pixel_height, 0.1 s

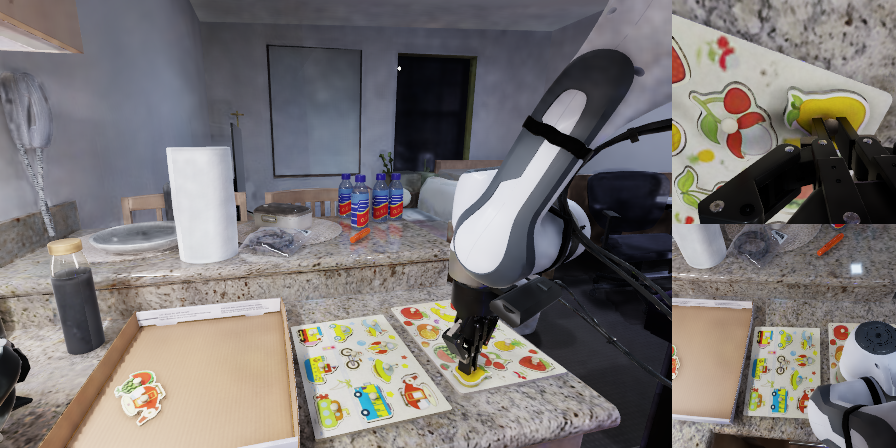R 233 385 502, 1 100 2, -81 2 -58, 12. Camera 413, 0 25 97, 100 0 0

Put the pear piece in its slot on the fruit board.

R467367021500500500488
